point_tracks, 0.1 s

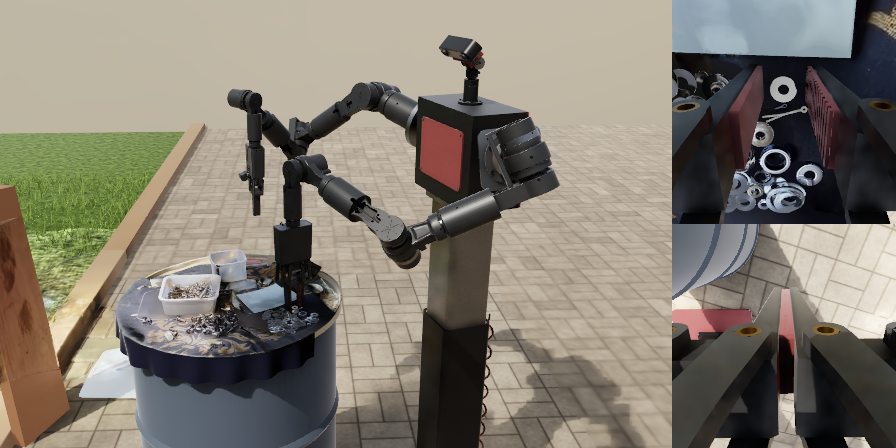R -260 -43 2276, -1 94 33, -34 -32 88, 0. L -111 206 1835, -1 94 35, 84 -18 52, 26. Camera 838, 0 -94 -34
0: (255.7, 175.5, 2.236)
1: (257.3, 211.7, 2.268)
2: (255.8, 209.9, 2.285)
10: (293.4, 260.3, 1.793)
11: (301.6, 299.9, 1.847)
12: (286.3, 304.2, 1.823)

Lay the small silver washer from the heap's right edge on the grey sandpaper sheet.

0: (255.7, 175.4, 2.236)
1: (257.3, 211.7, 2.268)
2: (255.8, 209.9, 2.285)
10: (293.4, 260.6, 1.793)
11: (300.8, 300.4, 1.845)
12: (287.0, 304.3, 1.823)
